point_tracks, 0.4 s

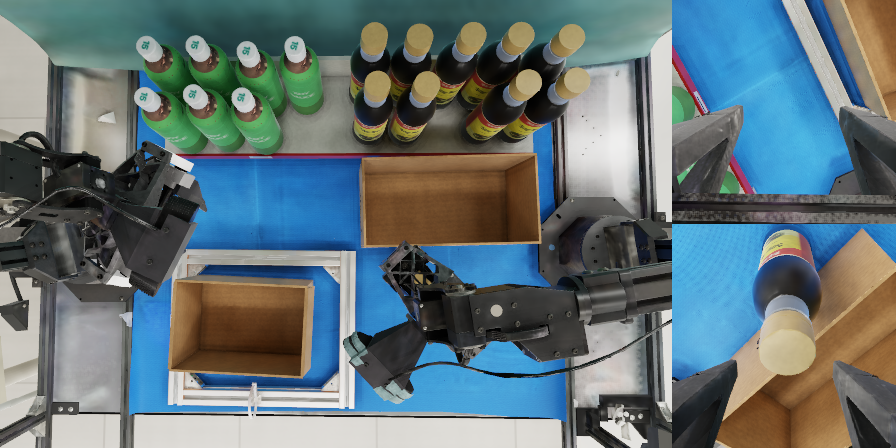R 122 92 595, 2 5 100, -69 -72 5, 54. L -185 4 533, 36 20 91, -45 89 -2, 53. Camera 870, -2 -6 -100
0: (443.6, 301.4, 0.475)
1: (442.8, 309.9, 0.593)
2: (405.5, 270.9, 0.597)
10: (104.2, 204.1, 0.423)
11: (173.0, 254.1, 0.532)
12: (199.8, 201.2, 0.534)

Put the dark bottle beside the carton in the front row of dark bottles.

0: (445.0, 298.9, 0.478)
1: (443.2, 308.1, 0.596)
2: (406.1, 269.3, 0.600)
10: (104.6, 200.5, 0.429)
11: (169.9, 251.4, 0.538)
12: (197.1, 198.7, 0.541)
